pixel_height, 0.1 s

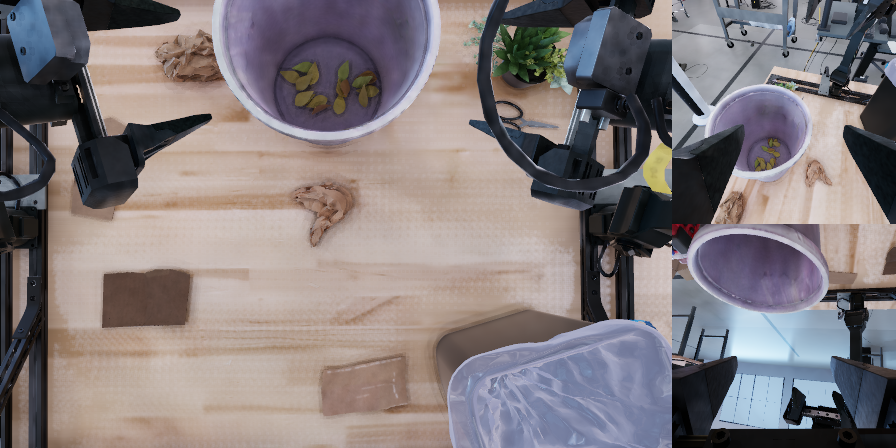R 132 419 125, -73 64 26, -25 12 -96, 79. L -116 409 125, 81 54 25, 30 -1 -95, 79. Camera 856, 1 100 2, 100 -1 0

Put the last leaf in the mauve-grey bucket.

done
